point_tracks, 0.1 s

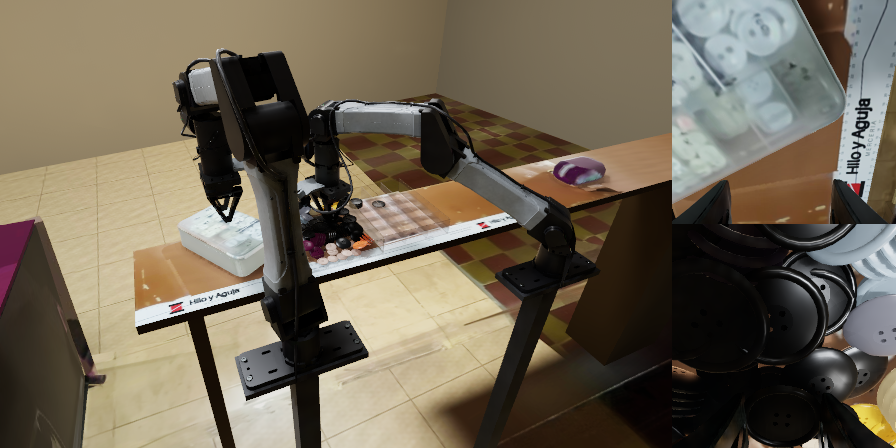R -18 -25 1024, 1 84 55, -61 -43 67, 35. L -223 -29 841, 1 84 54, 39 49 -78, 47. Camera 578, 0 -84 -55
0: (327.4, 169.5, 0.958)
1: (335.5, 218.5, 1.006)
2: (322.0, 209.3, 1.043)
10: (215.8, 154.3, 0.776)
11: (228.5, 217.8, 0.815)
12: (222.3, 202.2, 0.867)

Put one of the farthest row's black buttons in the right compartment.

0: (333.1, 155.1, 0.941)
1: (337.1, 205.0, 0.993)
2: (325.2, 196.2, 1.025)
10: (215.9, 154.3, 0.777)
11: (228.5, 217.9, 0.815)
12: (222.2, 202.1, 0.868)
